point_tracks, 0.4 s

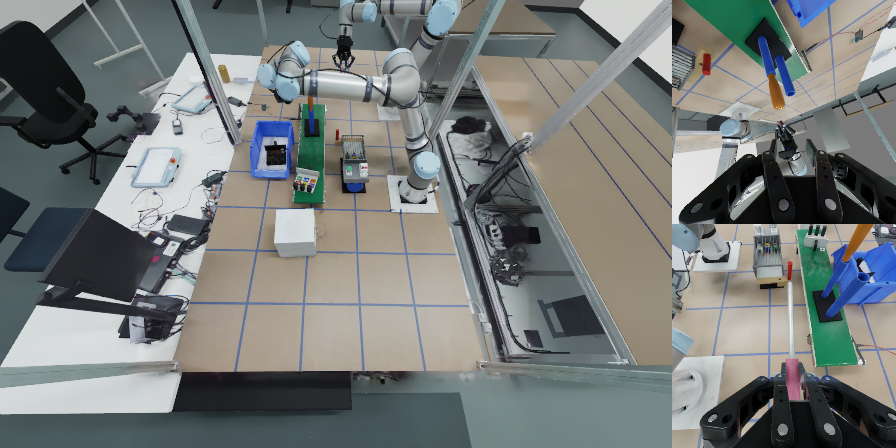R 39 -891 1374, -6 81 58, -100 -6 -2, 21. L -150 -675 1086, 32 -47 82, -82 -57 -1, 48. Camera 1032, 5 -49 -87
0: (344.3, 48.2, 1.305)
1: (346.0, 73.8, 1.374)
2: (339.2, 73.3, 1.373)
10: (291.7, 78.7, 0.988)
11: (297.9, 75.5, 1.086)
12: (309.9, 83.9, 1.087)

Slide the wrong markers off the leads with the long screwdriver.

0: (344.2, 48.1, 1.305)
1: (344.3, 73.6, 1.374)
2: (340.9, 73.4, 1.374)
10: (294.4, 105.8, 1.066)
11: (298.5, 101.1, 1.166)
12: (311.2, 104.5, 1.156)
